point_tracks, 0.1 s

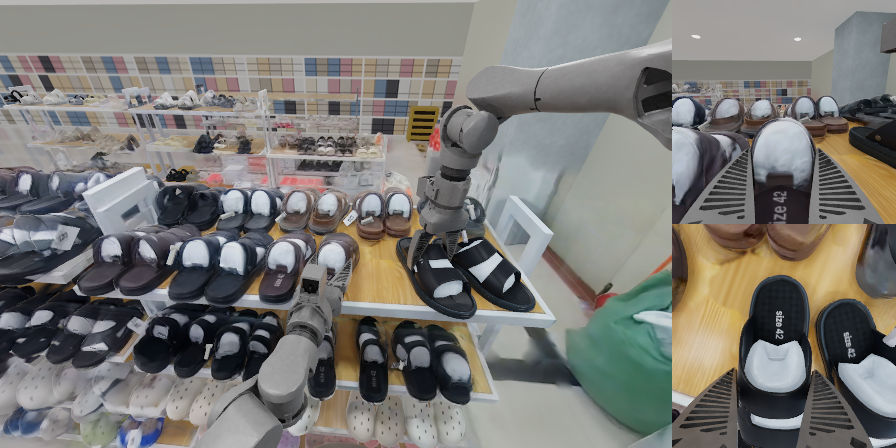R 240 94 697, -1 82 58, 96 -15 22, 95. L -10 96 691, 20 -43 88, 98 12 -16, 80. Base. Camera 515, 0 -84 -55
0: (440.1, 222.4, 0.628)
1: (409.2, 264.8, 0.684)
2: (449.0, 256.7, 0.710)
10: (320.4, 292.3, 0.585)
11: (351.6, 264.6, 0.683)
12: (313.3, 258.9, 0.699)
base: (0.000, 0.000, 0.000)

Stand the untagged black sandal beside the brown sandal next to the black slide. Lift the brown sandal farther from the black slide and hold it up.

0: (439.6, 222.3, 0.629)
1: (415.8, 263.1, 0.690)
2: (441.9, 258.0, 0.706)
10: (320.4, 292.3, 0.585)
11: (343.6, 263.4, 0.686)
12: (321.0, 260.1, 0.696)
